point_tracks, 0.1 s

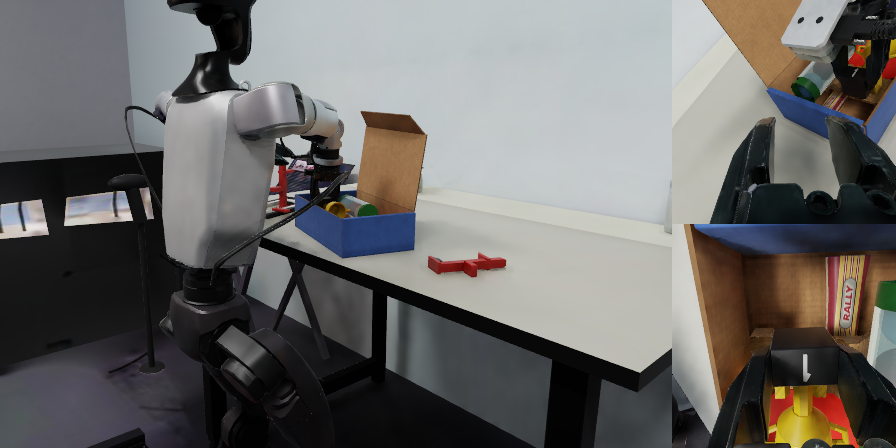R -27 -45 1297, -7 92 39, 93 -8 36, 34. L -115 -157 1376, 90 38 -20, -40 56 -72, 30. Camera 317, 0 -97 -23
0: (327.4, 152.3, 1.251)
1: (312.7, 204.7, 1.288)
2: (335.2, 203.0, 1.307)
10: (244.1, 140.9, 1.401)
11: (283.0, 163.4, 1.358)
12: (292.6, 153.3, 1.394)

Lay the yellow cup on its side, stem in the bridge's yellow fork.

0: (326.8, 155.8, 1.253)
1: (319.1, 207.4, 1.295)
2: (327.4, 206.8, 1.303)
10: (244.1, 141.0, 1.401)
11: (283.0, 163.4, 1.358)
12: (292.5, 153.4, 1.394)
